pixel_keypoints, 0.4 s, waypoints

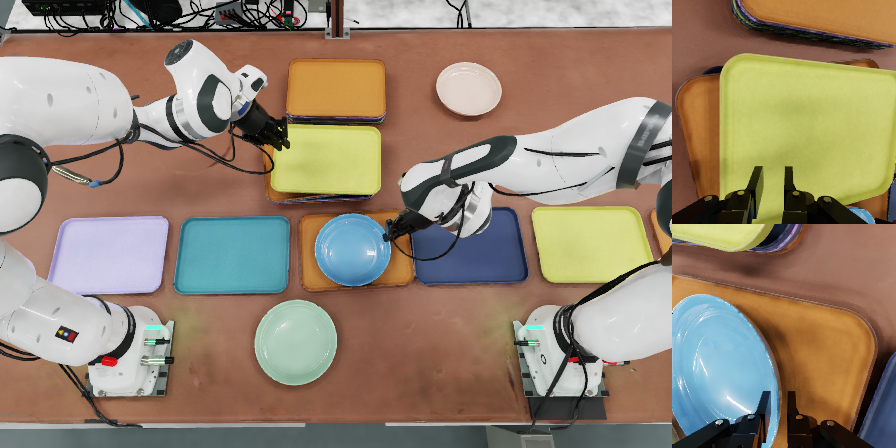R 143 33 1060, -46 44 77, 84 -5 53, 17. L -141 -207 1050, 44 32 84, 90 -18 -41, 21. Camera 1043, -1 -36 -93

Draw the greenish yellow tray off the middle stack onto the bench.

R592473471555507472569506476 L418346500454378498439386502
